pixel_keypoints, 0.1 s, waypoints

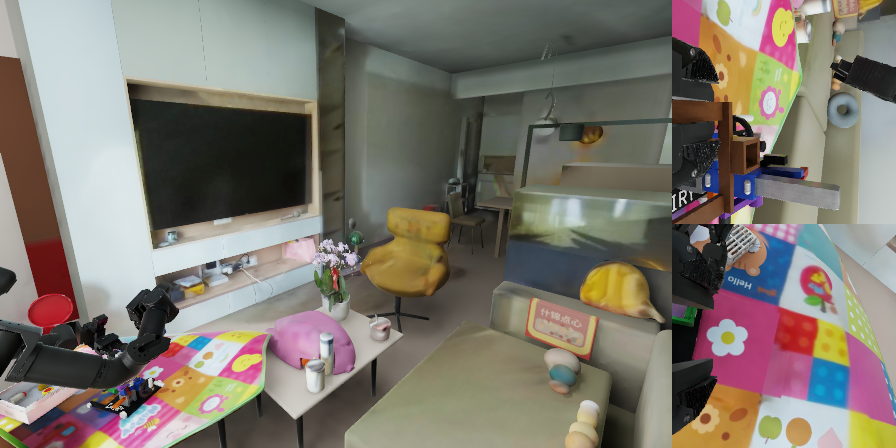R -788 471 1337, -21 71 67, 95 32 -5, 46. L -895 580 1348, 91 34 -25, -33 20 -92, 18. Camera 1021, 0 -97 -24

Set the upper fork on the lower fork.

R313642500310658500326668500 L275684501293704508297700496
